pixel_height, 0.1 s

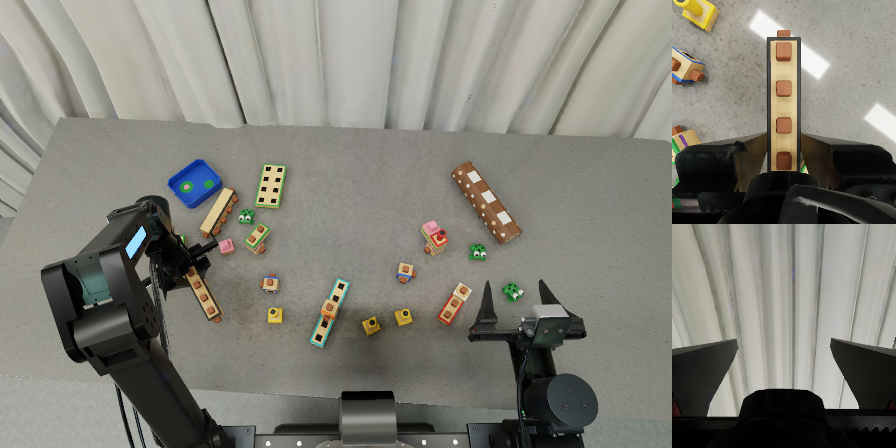R 279 651 193, -2 3 100, -100 -1 -2, 84. L -327 847 273, 9 99 -9, -85 2 -53, 31. Camera 936, -2 90 43, 100 2 0

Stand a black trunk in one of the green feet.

L193262127520508503469
